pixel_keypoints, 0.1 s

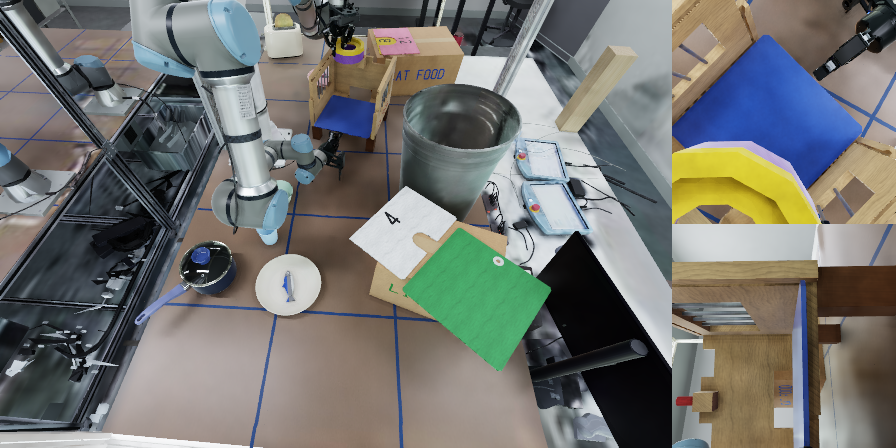R 19 -410 1363, 46 -73 50, 0 57 82, 0. L 10 -713 1235, 0 57 82, -90 35 -25, 35. Camera 991, 0 -57 -82

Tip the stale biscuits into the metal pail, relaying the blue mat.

R494384512505360514505363508 L503195500500245503504243497
